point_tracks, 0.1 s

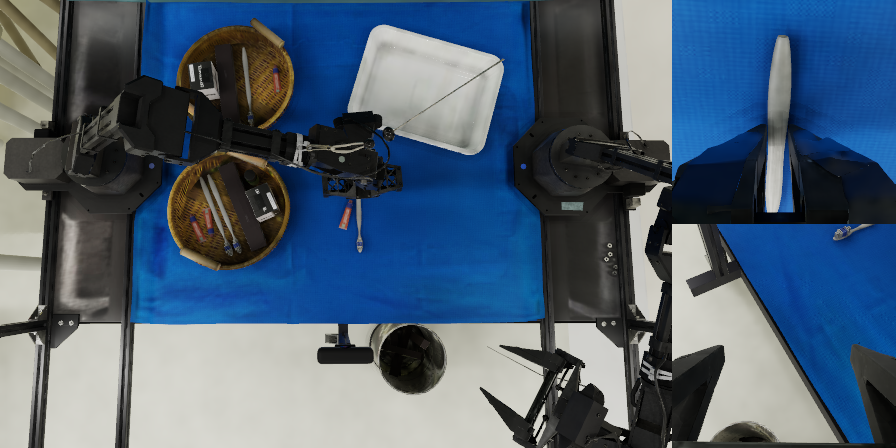R 258 234 733, -74 -35 58, 49 -87 10, 69. L 47 -70 961, 1 12 99, 100 -8 0, 10. Camera 958, 1 -12 -99
0: (578.1, 416.6, 0.663)
1: (486.4, 397.4, 0.728)
2: (511.8, 346.9, 0.737)
10: (361.3, 177.9, 0.842)
11: (365.7, 189.8, 0.961)
12: (351.4, 190.9, 0.961)

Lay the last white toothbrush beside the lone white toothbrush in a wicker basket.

0: (578.1, 416.6, 0.663)
1: (486.2, 397.5, 0.728)
2: (512.0, 346.5, 0.737)
10: (359.2, 178.5, 0.849)
11: (360.5, 190.5, 0.969)
12: (351.0, 191.2, 0.968)
